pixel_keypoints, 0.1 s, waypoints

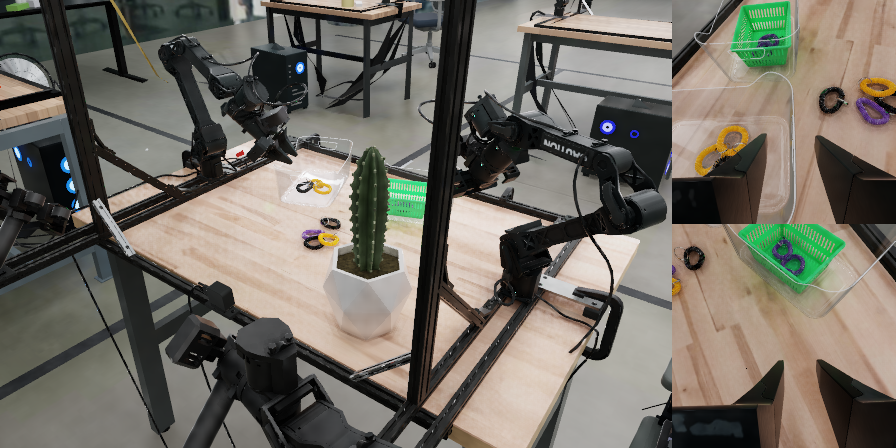R 280 -68 1204, -27 44 86, 88 -25 41, 23. L -118 -174 1409, 73 65 23, -25 56 -79, 33. Camera 695, 0 -87 -50

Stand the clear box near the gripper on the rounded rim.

R654411500617458499635450501 L426367508455423506463407510
